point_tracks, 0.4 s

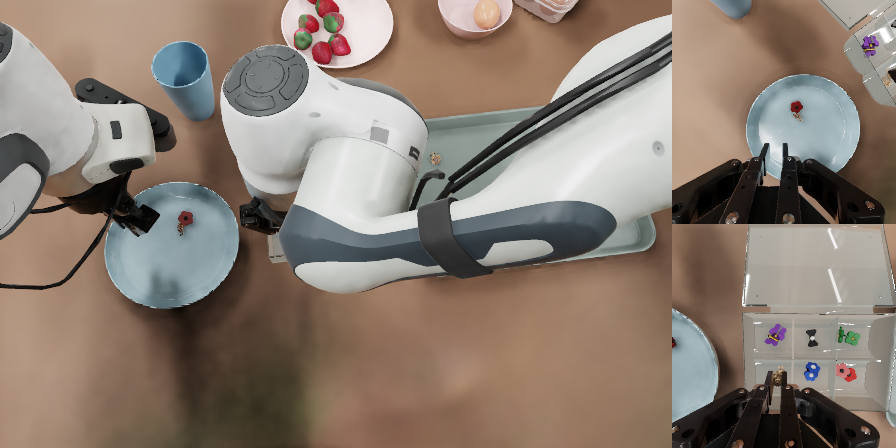R -55 10 761, 1 36 93, 99 -12 4, 13. L -269 -3 725, 1 36 93, 87 46 -19, 20. Camera 750, -1 -36 -93
0: (288.6, 195.7, 0.649)
1: (284.3, 232.9, 0.760)
2: (308.1, 230.0, 0.761)
10: (93.0, 182.6, 0.613)
11: (143.4, 228.9, 0.722)
12: (119.2, 215.2, 0.729)

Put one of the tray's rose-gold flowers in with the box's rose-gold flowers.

0: (288.7, 194.6, 0.649)
1: (287.9, 231.2, 0.761)
2: (304.5, 229.3, 0.761)
10: (93.2, 182.2, 0.614)
11: (143.9, 229.0, 0.722)
12: (119.0, 214.8, 0.729)
